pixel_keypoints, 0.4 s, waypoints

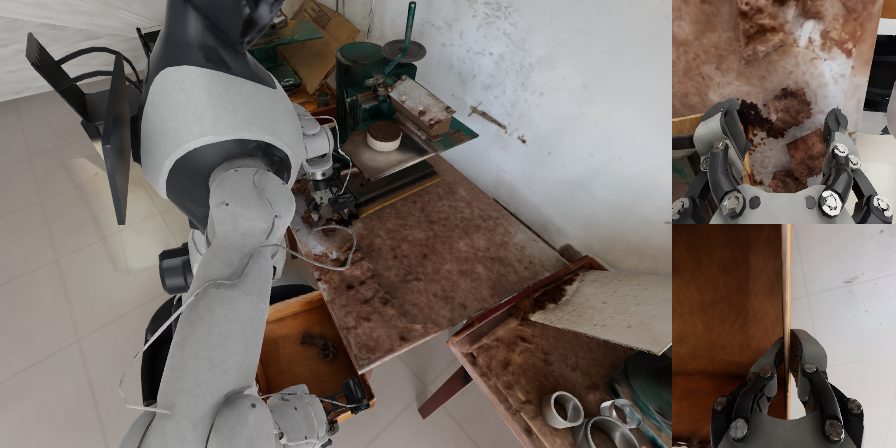R -22 475 771, 22 52 83, 39 73 -56, 4. L -17 -11 1003, 19 87 46, -91 33 -24, 79. Camera 822, 0 -64 -77

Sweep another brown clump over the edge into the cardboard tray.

R477797500490791498492803503 L485442500478504499509487501
